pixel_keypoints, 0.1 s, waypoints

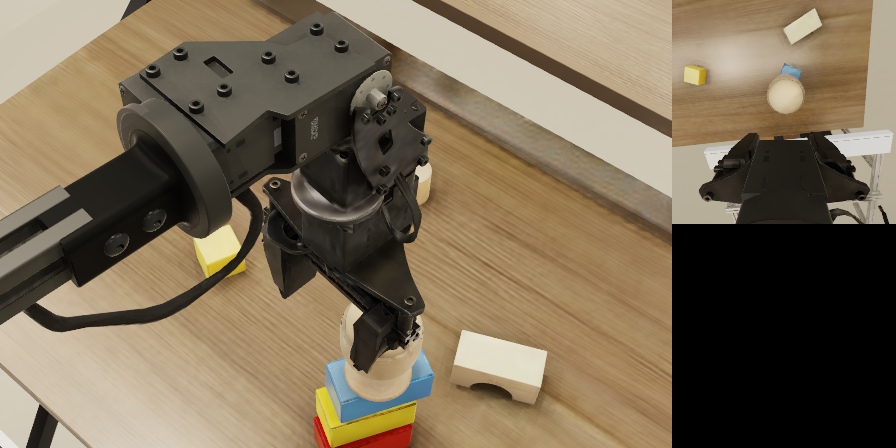R -1 43 466, -2 61 79, 68 59 -44, 48. Camera 601, 0 -59 -80

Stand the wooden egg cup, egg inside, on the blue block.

done
